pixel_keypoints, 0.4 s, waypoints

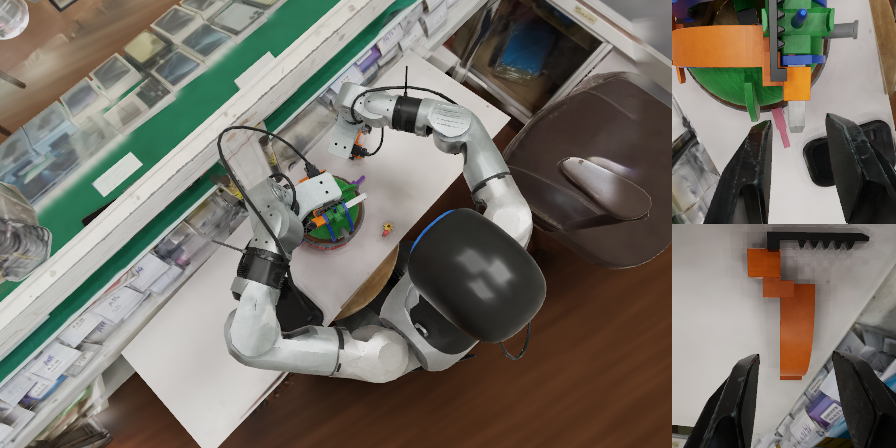R 46 -219 918, 9 5 99, -91 -39 10, 39. L -54 -6 751, 26 15 95, 49 83 -27, 27. Camera 919, 0 -24 -97

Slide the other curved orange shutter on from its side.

R518336554533364547508349547 L446477500476509501466482499
